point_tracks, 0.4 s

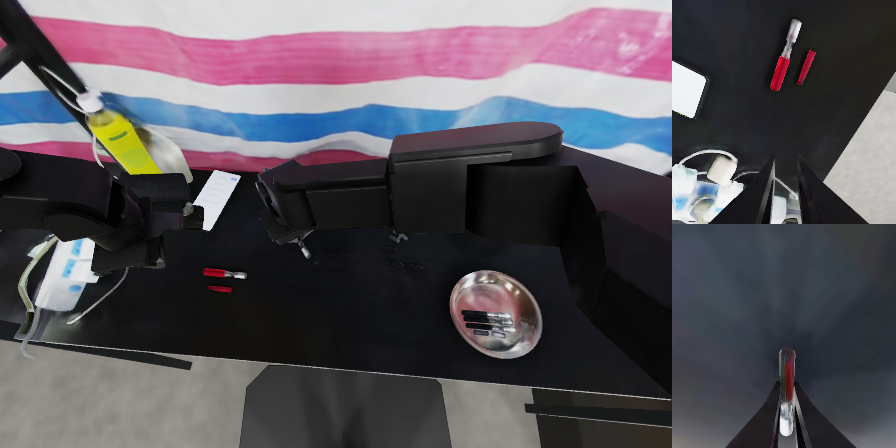R -78 25 601, 1 50 87, 86 -45 25, 9. L -280 54 470, 0 50 87, 24 84 -48, 17. Base. Camera 556, 0 -50 -87
0: (288.4, 202.7, 0.497)
1: (290.6, 239.7, 0.597)
2: (303.5, 233.0, 0.605)
10: (107.0, 219.6, 0.366)
11: (157.3, 269.1, 0.461)
12: (158.5, 248.0, 0.479)
base: (0.000, 0.000, 0.000)

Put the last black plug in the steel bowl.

0: (309.3, 190.1, 0.447)
1: (309.3, 231.1, 0.548)
2: (318.2, 225.5, 0.554)
10: (107.2, 219.8, 0.366)
11: (157.2, 269.4, 0.461)
12: (158.4, 248.2, 0.479)
base: (0.000, 0.000, 0.001)
